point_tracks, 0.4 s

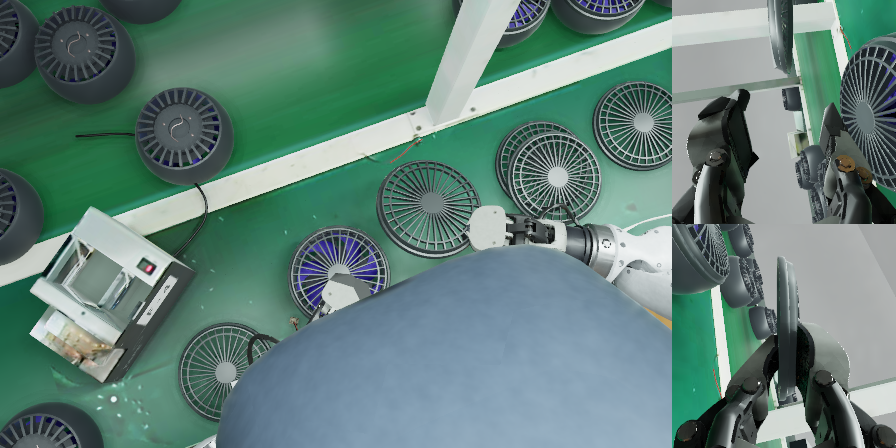R 167 11 904, -98 -16 -13, 18 -35 -92, 12. L 19 82 869, 52 -80 32, -11 30 95, 48. Camera 1024, 0 -17 -99
0: (560.9, 247.3, 0.920)
1: (465.8, 236.7, 0.919)
2: (474.8, 228.0, 0.889)
10: (298.2, 379.5, 0.831)
11: (348.2, 298.5, 0.901)
12: (355.5, 286.2, 0.837)

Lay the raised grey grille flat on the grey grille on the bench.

0: (555.9, 238.4, 0.925)
1: (463.1, 231.8, 0.914)
2: (468.8, 226.3, 0.896)
10: (318.8, 368.8, 0.832)
11: (367.3, 288.7, 0.902)
12: (376.1, 275.5, 0.836)
